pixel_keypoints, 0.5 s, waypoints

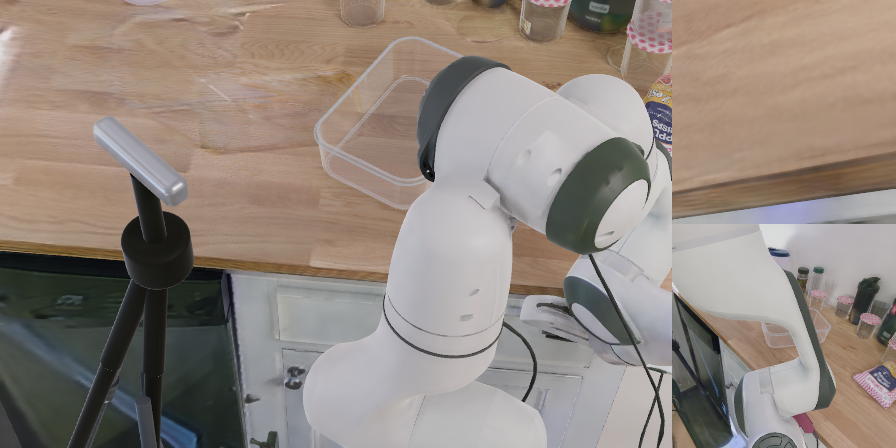R 302 153 1580, -31 11 94, 90 34 26, 0. Camera 1235, 0 -63 -78

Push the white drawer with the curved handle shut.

R758645505708641505720648505
